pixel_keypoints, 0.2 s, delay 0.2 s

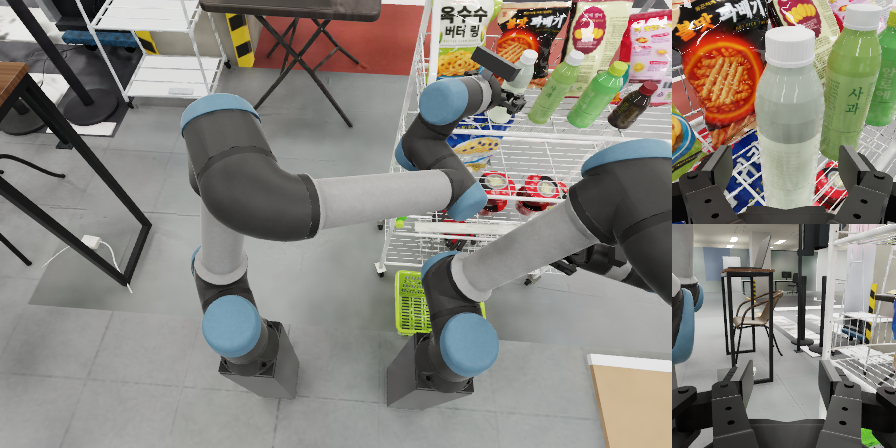R 515 39 925, -92 -33 20, 38 -80 47, 46. L 383 -308 834, 69 -32 65, 66 65 -38, 72. Camera 701, 0 -51 -86

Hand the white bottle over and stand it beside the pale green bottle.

R752547500701537502704509498 L638303465681315466645280471
